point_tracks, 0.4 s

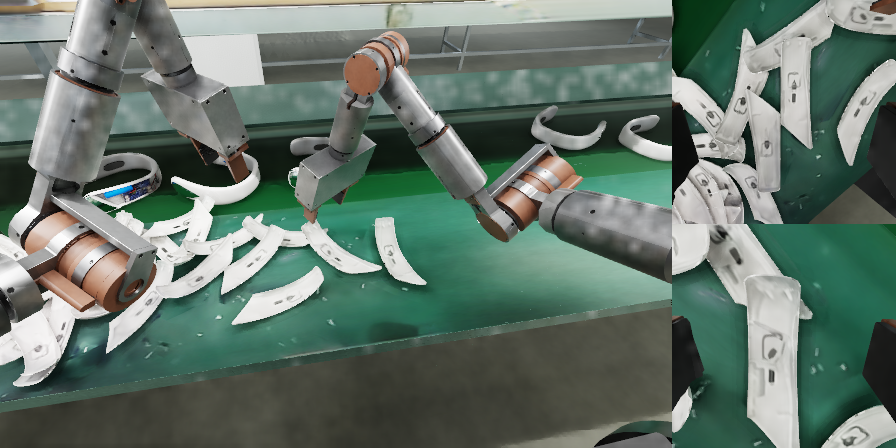R -23 -37 645, -22 57 79, 67 -50 54, 72. L -187 -101 535, 12 61 78, 78 43 -46, 72. Base. Head -10 43. Camera 532, 0 -73 -68
0: (337.5, 162.9, 0.550)
1: (308.0, 216.9, 0.620)
2: (339.7, 195.5, 0.670)
10: (190.4, 97.2, 0.441)
11: (242.0, 173.2, 0.514)
12: (207.9, 154.2, 0.556)
base: (0.000, 0.000, 0.000)
head: (-0.179, 0.749)

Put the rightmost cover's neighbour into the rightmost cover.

0: (337.5, 194.7, 0.576)
1: (309.7, 243.4, 0.646)
2: (340.4, 221.2, 0.696)
10: (190.5, 97.2, 0.441)
11: (242.0, 173.3, 0.514)
12: (207.9, 154.2, 0.556)
